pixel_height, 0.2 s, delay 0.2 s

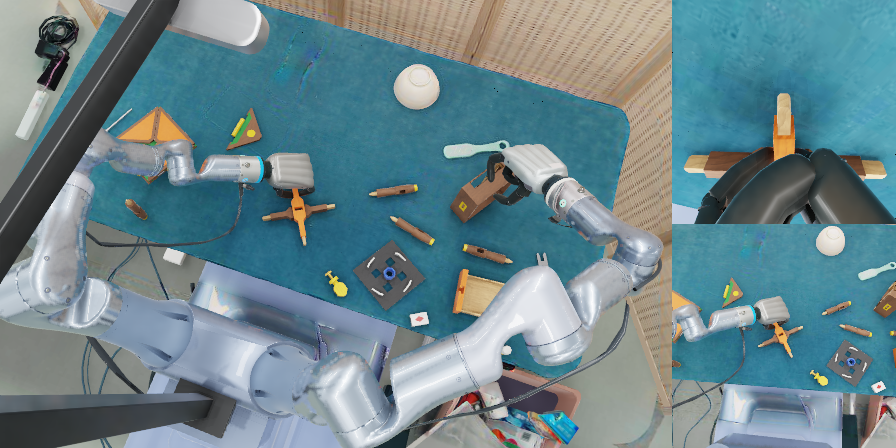R 296 932 363, -61 78 -14, -21 1 98, 25, tips -21 91 116, -41 111 144, -39 76 93, -50 75 74, -64 75 60. L -92 1199 447, 3 94 -35, 98 3 19, 11, tips 9 97 114, 33 105 145, 30 72 85, 43 79 70, 57 75 56. Camera 1224, 0 95 30, 100 0 0

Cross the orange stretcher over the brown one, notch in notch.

R494188291500500500504t500500500i500499500 L296197016500500501489t500500500i500500500
